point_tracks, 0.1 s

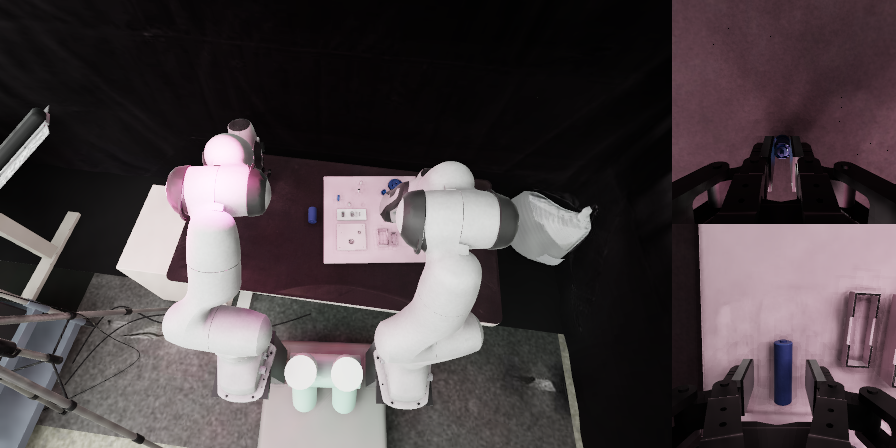R 277 16 1317, -2 48 88, -100 5 -5, 36. L -314 -161 1407, -2 47 88, 100 -4 4, 11. Camera 1209, 2 -47 -88
0: (416.9, 211.8, 1.212)
1: (417.2, 227.8, 1.319)
2: (402.4, 228.5, 1.316)
10: (251.8, 165.1, 1.302)
11: (261.6, 183.6, 1.408)
12: (253.7, 183.8, 1.407)

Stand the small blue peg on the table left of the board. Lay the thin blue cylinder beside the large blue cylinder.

0: (416.1, 212.6, 1.220)
1: (416.3, 228.0, 1.328)
2: (401.7, 228.9, 1.325)
10: (252.1, 165.7, 1.307)
11: (260.3, 184.0, 1.413)
12: (255.3, 184.2, 1.412)
